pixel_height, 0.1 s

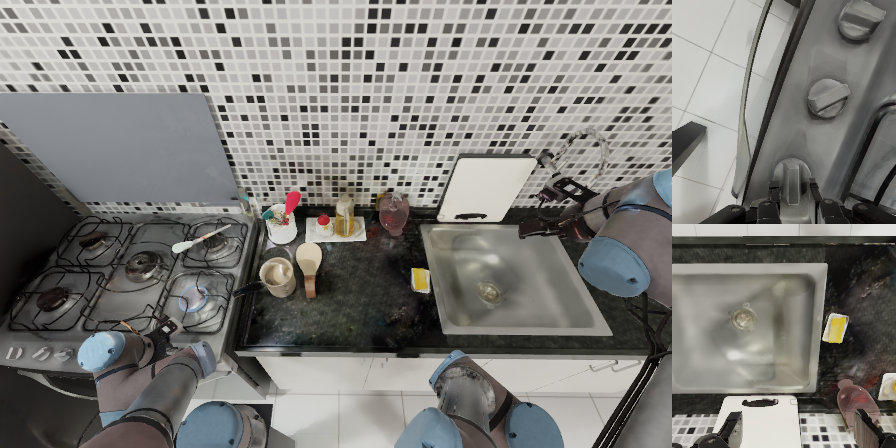R 472 555 418, 0 89 45, -100 -1 1, 87. L -484 933 256, 0 97 24, -40 -22 89, 25. Camera 1006, 0 78 63, 100 0 0

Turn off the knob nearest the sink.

L175354067500498500499
